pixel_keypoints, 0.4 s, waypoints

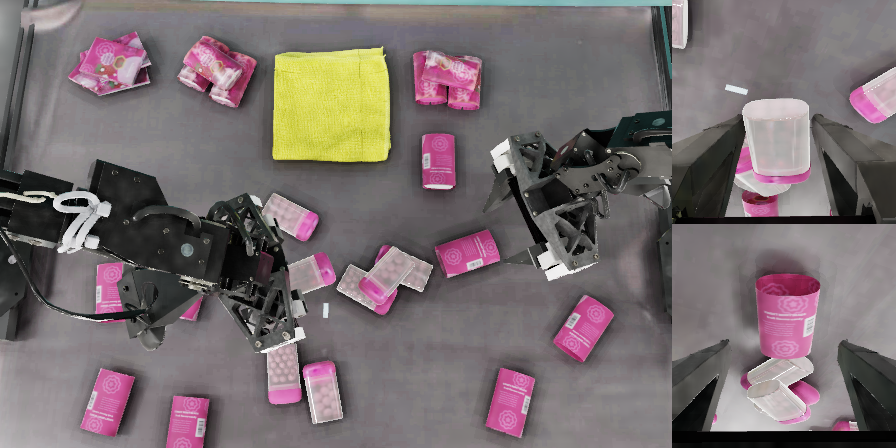R 190 9 765, -33 37 87, 34 91 -25, 56. L -58 65 744, 22 19 96, -33 -91 26, 34. Camera 806, 0 -28 -96

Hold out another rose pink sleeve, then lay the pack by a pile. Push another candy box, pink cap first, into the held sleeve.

R737451510657469509685565506 L411567500442561498454614502
